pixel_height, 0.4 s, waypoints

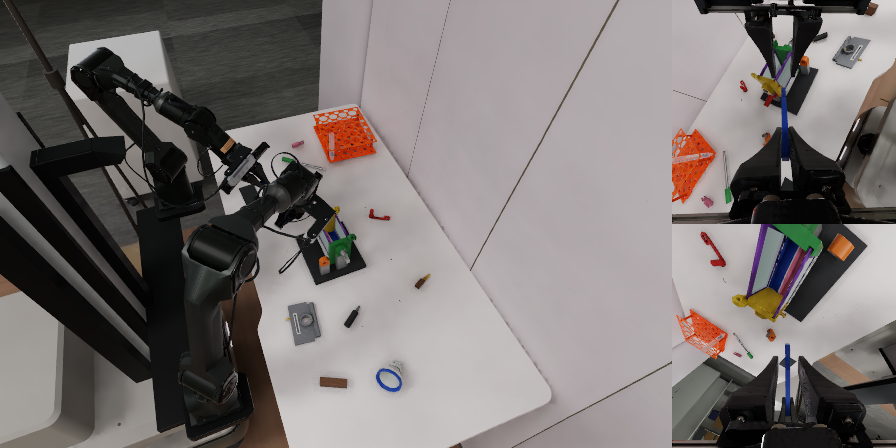R -93 783 680, -9 89 44, -59 31 -75, 25. L -182 770 744, 64 75 -20, -59 30 -75, 7. Camera 959, 0 78 63, 100 0 0

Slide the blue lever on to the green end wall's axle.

R299208176500500500499 L268185193501501497493
